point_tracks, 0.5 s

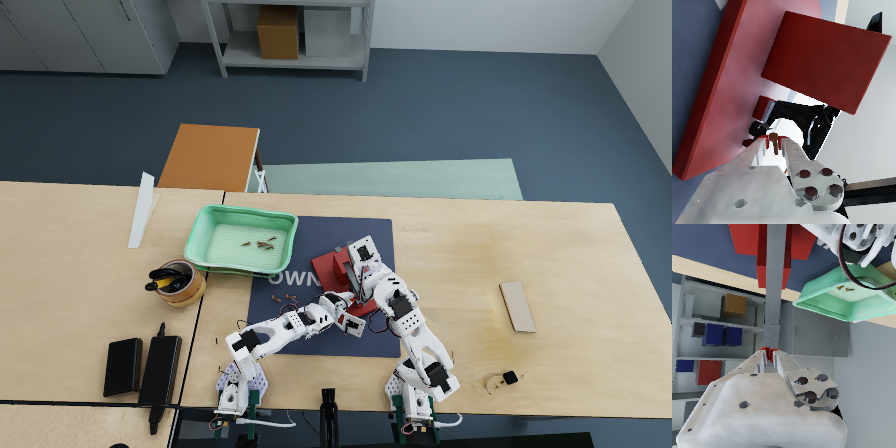R 39 88 734, -43 -37 83, -86 43 -26, 0. L 38 174 846, 72 -20 66, 19 -86 -47, 8. Camera 871, 2 -52 -85
0: (385.6, 296.3, 0.635)
1: (358.5, 263.5, 0.736)
2: (350.4, 267.9, 0.731)
10: (314.2, 314.1, 0.767)
11: (353.0, 291.2, 0.840)
12: (350.6, 299.9, 0.853)

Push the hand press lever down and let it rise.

0: (376.2, 290.3, 0.680)
1: (350.8, 257.1, 0.777)
2: (343.1, 261.3, 0.772)
10: (314.2, 314.1, 0.767)
11: (352.7, 292.4, 0.842)
12: (350.9, 298.7, 0.851)
